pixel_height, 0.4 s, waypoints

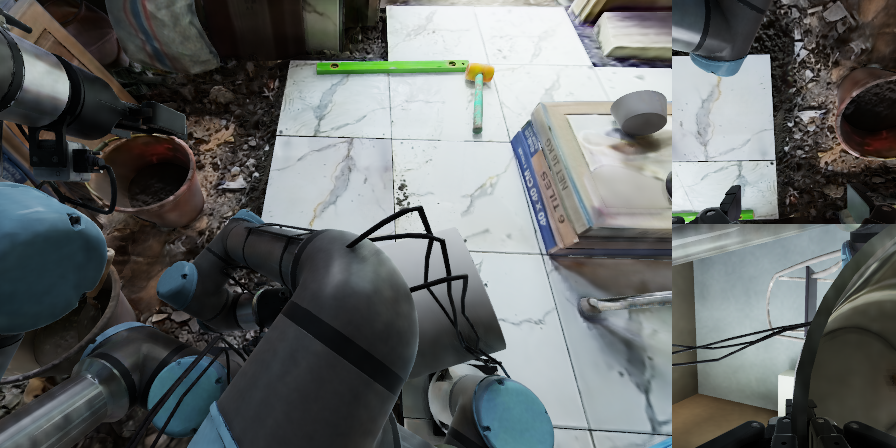R 6 517 98, 92 -39 3, 39 92 -2, 8. L -290 339 323, 3 87 49, -100 1 6, 87. Camera 770, -2 90 43, 100 2 0

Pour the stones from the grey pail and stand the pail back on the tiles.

R333303248502500490492
